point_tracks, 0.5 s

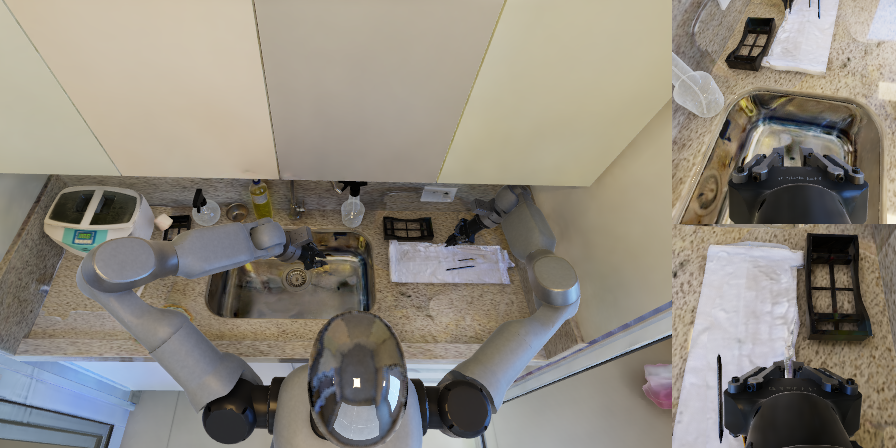R 393 72 1351, -47 49 74, 0 -84 55, 9. L -33 116 1197, 49 26 83, 23 88 -41, 20. Camera 1183, 2 -55 -83
0: (471.1, 228.2, 1.262)
1: (447.1, 247.8, 1.343)
2: (445.8, 240.8, 1.359)
10: (304.0, 253.3, 1.097)
11: (326.9, 266.5, 1.189)
12: (324.1, 254.8, 1.205)

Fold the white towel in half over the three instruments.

0: (471.0, 227.9, 1.263)
1: (447.6, 249.7, 1.339)
2: (445.5, 238.6, 1.365)
10: (304.0, 253.2, 1.098)
11: (326.9, 266.6, 1.189)
12: (324.0, 254.8, 1.206)
